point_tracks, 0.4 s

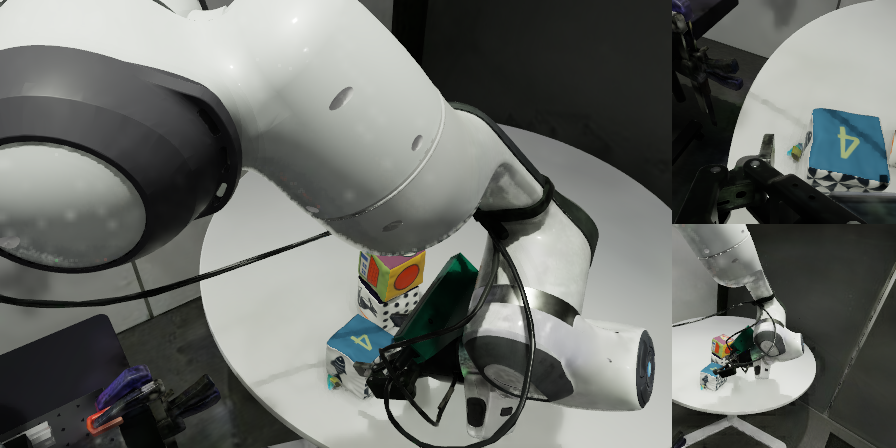R 52 162 745, -66 10 75, 57 -59 57, 88. Camera 747, 0 -76 -65
0: (446.2, 350.3, 0.656)
1: (352.7, 373.3, 0.714)
2: (395.1, 316.2, 0.776)

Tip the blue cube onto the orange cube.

0: (453.6, 366.8, 0.672)
1: (356.5, 371.8, 0.730)
2: (403.9, 322.9, 0.791)
